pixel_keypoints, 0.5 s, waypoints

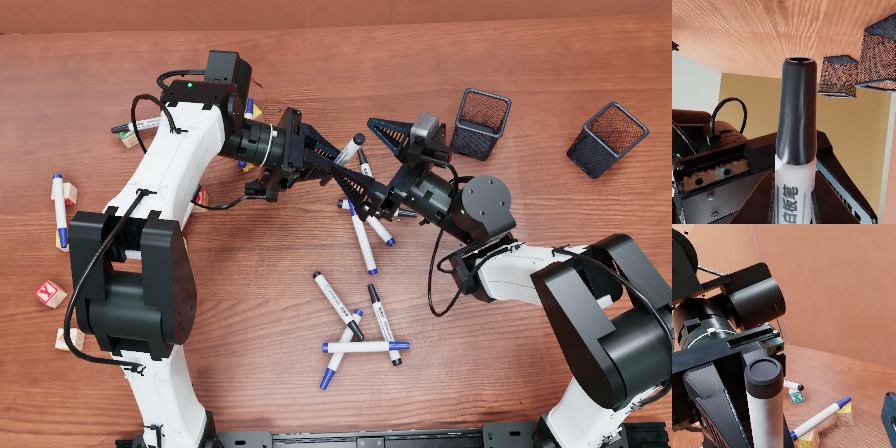R 30 -99 755, -83 -54 10, 50 -67 55, 100. L 2 -84 787, 92 20 34, 4 -90 44, 14. Camera 896, -3 -35 -94

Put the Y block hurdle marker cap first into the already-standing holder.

R592461495494430495537352497 L420379500502398498501425501
